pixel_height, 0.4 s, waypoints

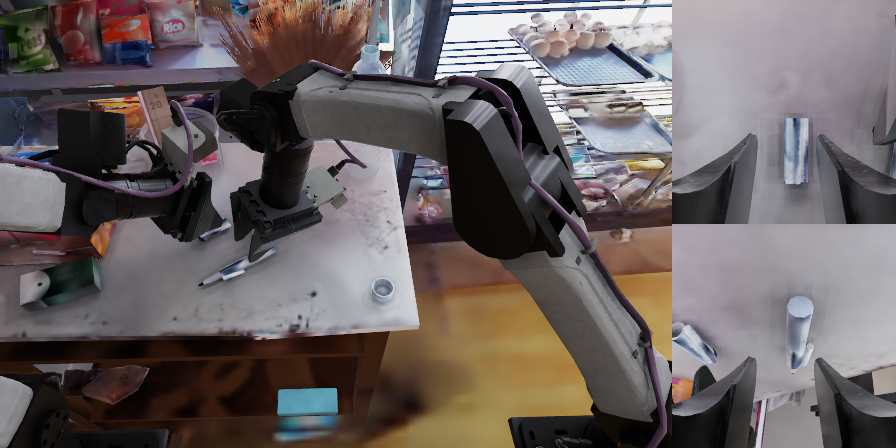R -119 510 368, -22 97 -7, 55 7 -83, 41. L -189 500 421, 57 57 59, 70 3 -71, 40. Camera 546, 1 78 62, 100 -2 0

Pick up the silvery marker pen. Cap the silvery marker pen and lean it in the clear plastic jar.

R255254013498500496499 L209225021495502501499
